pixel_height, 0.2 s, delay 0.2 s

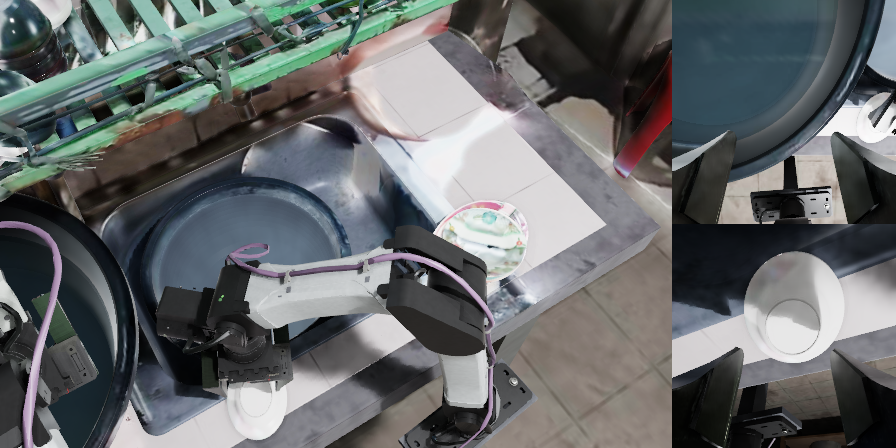R -125 963 333, -5 99 12, 99 4 12, 70. L -332 726 256, -33 78 53, 86 1 52, 79. Camera 1017, 0 85 53, 100 0 0

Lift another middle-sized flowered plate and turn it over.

R254387047500500497498 L036379292500500500501
